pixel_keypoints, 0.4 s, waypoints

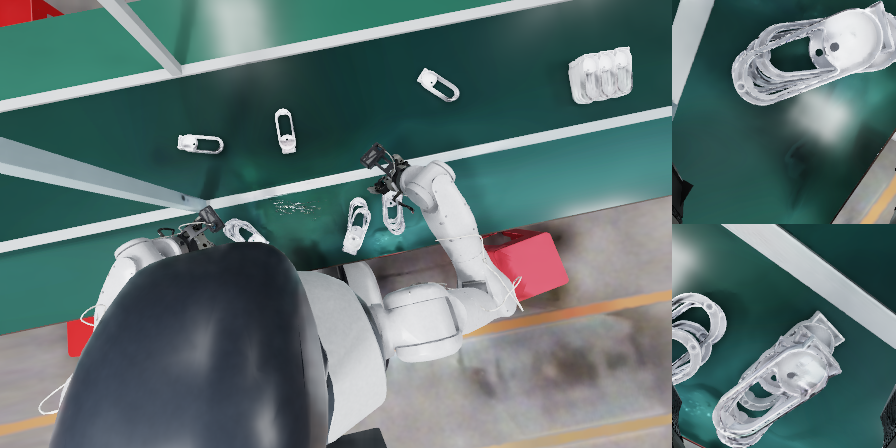R 146 -154 894, -33 -25 91, 68 -73 4, 121. L -357 36 870, 34 -22 91, 62 78 -4, 121. Camera 1069, 0 -6 -100

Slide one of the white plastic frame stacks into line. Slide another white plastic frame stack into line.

R562442513531466516557416516 L377521524415540526393483526
